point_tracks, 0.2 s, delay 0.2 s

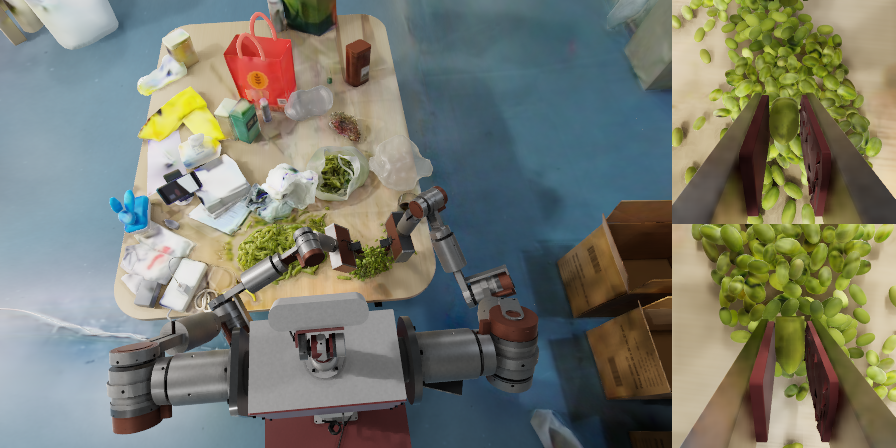R 191 101 1422, -18 50 85, -17 -87 47, 14. L 88 111 1407, 63 25 74, 18 87 -45, 14. Camera 1369, -2 -46 -89
0: (399.4, 236.3, 1.320)
1: (390.0, 256.1, 1.414)
2: (387.8, 247.7, 1.429)
10: (339.9, 248.0, 1.319)
11: (361.7, 259.3, 1.400)
12: (359.7, 250.7, 1.415)

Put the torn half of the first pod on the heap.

0: (377.1, 241.1, 1.316)
1: (382.4, 257.6, 1.414)
2: (380.4, 250.3, 1.428)
10: (311.0, 247.2, 1.304)
11: (336.4, 257.1, 1.381)
12: (334.9, 249.4, 1.395)
